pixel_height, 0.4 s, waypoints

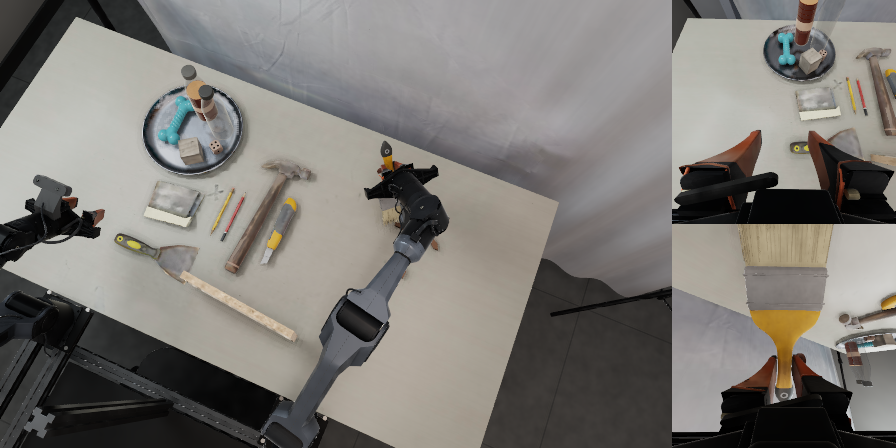R 123 1101 467, -27 65 71, -94 -2 -34, 20. L -540 1080 366, 24 80 55, 92 0 -40, 60. Camera 1242, 0 96 29, 100 0 0

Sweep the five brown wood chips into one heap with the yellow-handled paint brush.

R389166153502500500480 L086209163500500500501
